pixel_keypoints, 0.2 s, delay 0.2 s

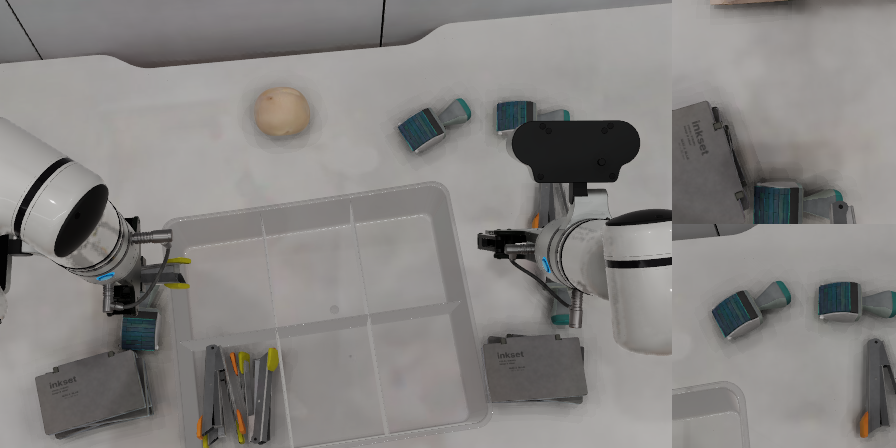R 188 15 897, -4 -5 100, 100 -2 4, 63. L -191 48 863, -4 20 98, -2 -98 20, 18. Camera 939, 0 -32 -95

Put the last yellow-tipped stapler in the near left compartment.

R764510533688500531773500527 L329588477344640471359665472
